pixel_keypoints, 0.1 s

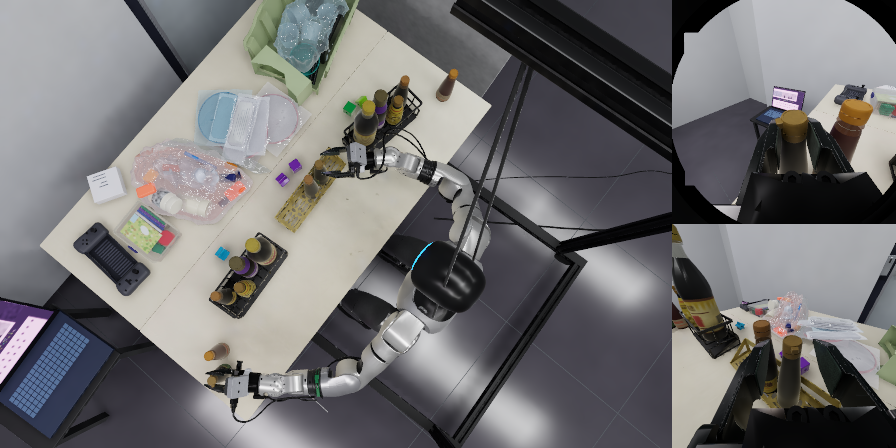R -30 -161 1292, -100 7 4, -6 -99 14, 48. L -322 396 1231, -100 -4 7, 5 -99 15, 24. Camera 1410, 0 -16 -99

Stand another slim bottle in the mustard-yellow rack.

R546408489500428489501386490 L420735499374723497374736500
